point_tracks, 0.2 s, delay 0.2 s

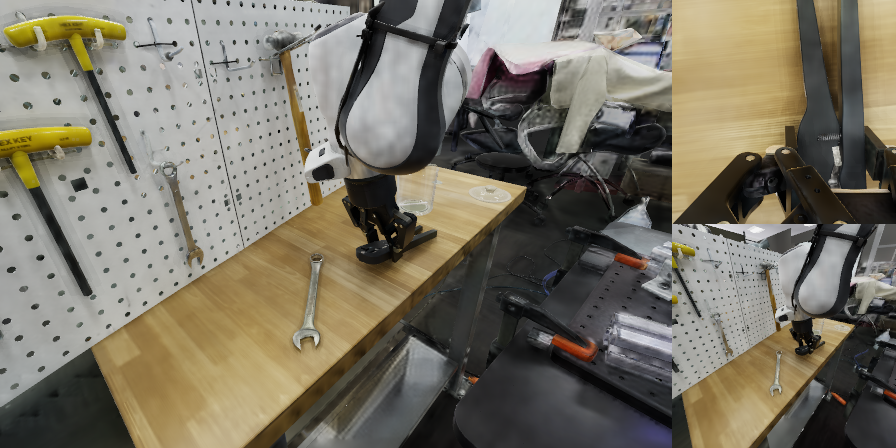R 86 42 565, 26 76 60, 64 33 -69, 48. Camera 338, -3 -87 -49
0: (372.2, 191.8, 0.493)
1: (371.3, 240.9, 0.588)
2: (400.3, 255.8, 0.541)

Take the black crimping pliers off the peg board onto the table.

0: (367.6, 192.1, 0.497)
1: (373.3, 244.6, 0.580)
2: (384.8, 250.9, 0.562)
